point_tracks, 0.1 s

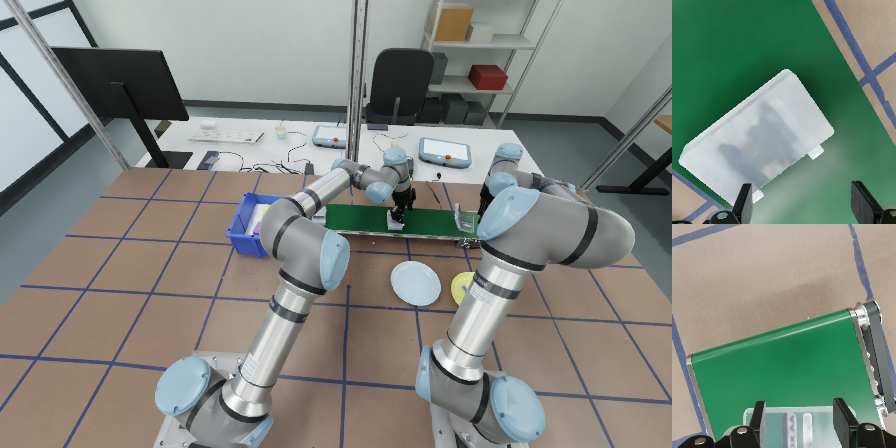R 586 -26 1113, 8 67 73, -32 71 -62, 50. L 286 -34 1130, 30 62 72, 62 -70 35, 71. Camera 936, 2 -66 -75
0: (490.8, 195.2, 1.025)
1: (480.7, 211.6, 1.135)
2: (480.9, 223.7, 1.091)
10: (401.8, 195.5, 1.043)
11: (411.5, 208.2, 1.146)
12: (399.6, 223.6, 1.114)

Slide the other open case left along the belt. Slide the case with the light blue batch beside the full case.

0: (490.0, 200.6, 1.041)
1: (480.1, 216.3, 1.151)
2: (480.3, 228.4, 1.108)
10: (403.8, 195.0, 1.042)
11: (409.2, 207.5, 1.153)
12: (403.2, 224.2, 1.106)
